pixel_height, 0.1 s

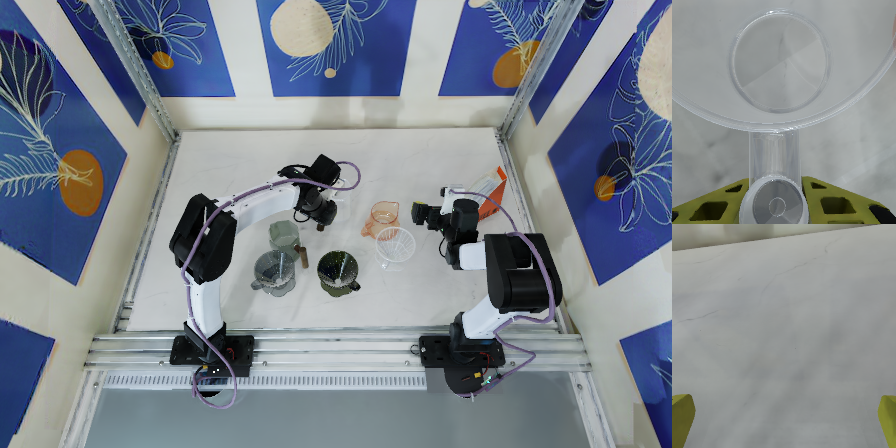R 267 868 593, -13 43 89, 99 14 8, 93. L -49 862 559, 18 94 30, 85 0 -53, 21. Camera 950, -1 85 52, 100 2 0

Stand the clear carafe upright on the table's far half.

R435205082 L305197121503491498479
